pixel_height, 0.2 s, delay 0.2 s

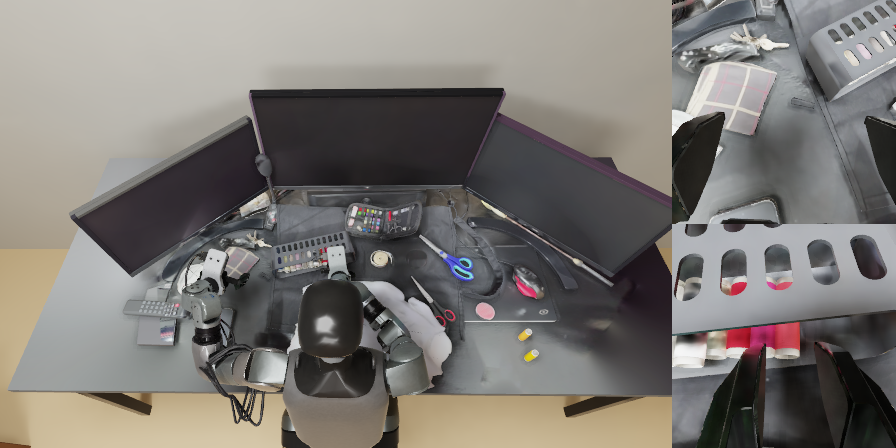R -13 1068 569, -9 58 81, 99 0 11, 25. L -291 959 485, 29 63 72, 94 -4 -34, 82. Camera 1130, -1 83 55, 100 1 0

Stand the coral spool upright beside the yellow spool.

R338260041500502499499 L233271172500500500501
